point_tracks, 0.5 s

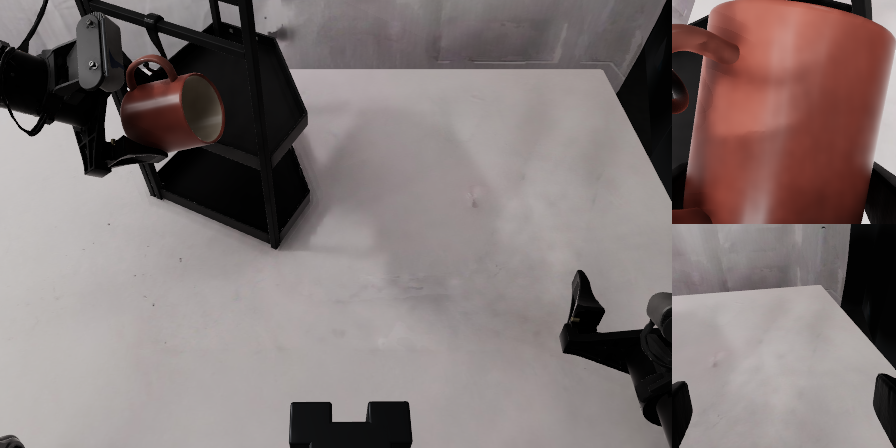R 299 67 533, 14 -63 76, 99 10 -10, 100. L -218 -123 633, 61 10 78, 18 95 -26, 85. Camera 638, 0 -62 -79
0: (678.2, 397.8, 0.441)
1: (574.2, 285.0, 0.539)
2: (700.3, 298.9, 0.527)
10: (45.7, 89.0, 0.538)
11: (154.9, 160.4, 0.619)
12: (147.3, 80.4, 0.646)

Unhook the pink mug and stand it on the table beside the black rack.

10: (42.2, 77.5, 0.527)
11: (152.6, 139.5, 0.612)
12: (147.1, 81.7, 0.631)
